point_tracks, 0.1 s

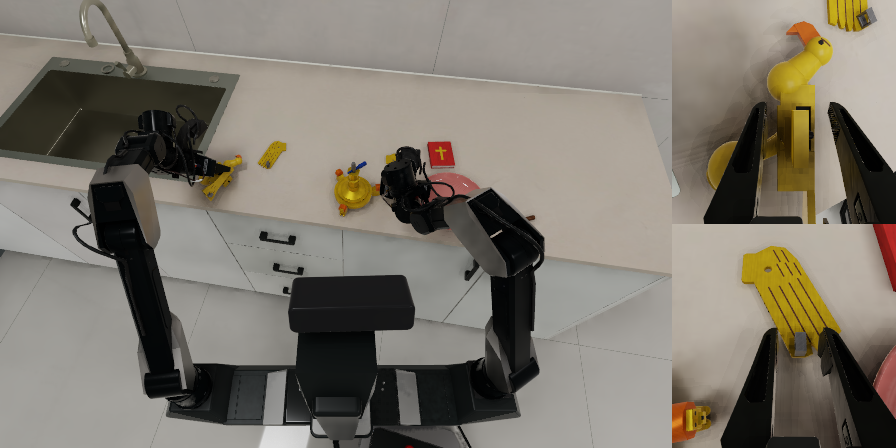R 171 -122 955, 9 -50 86, 100 7 -6, 24. L -297 -146 958, 52 -2 86, 83 25 -49, 41. Camera 798, -2 -50 -87
0: (406.0, 197.1, 0.852)
1: (394.0, 176.1, 0.957)
2: (411.2, 177.1, 0.954)
10: (179.8, 161.8, 0.855)
11: (228.8, 169.5, 0.943)
12: (212.6, 165.3, 0.973)

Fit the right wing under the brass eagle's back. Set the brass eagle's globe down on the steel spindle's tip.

0: (405.3, 197.8, 0.859)
1: (393.6, 177.2, 0.964)
2: (410.8, 178.1, 0.961)
10: (181.1, 163.2, 0.861)
11: (229.9, 170.8, 0.948)
12: (213.6, 166.7, 0.979)
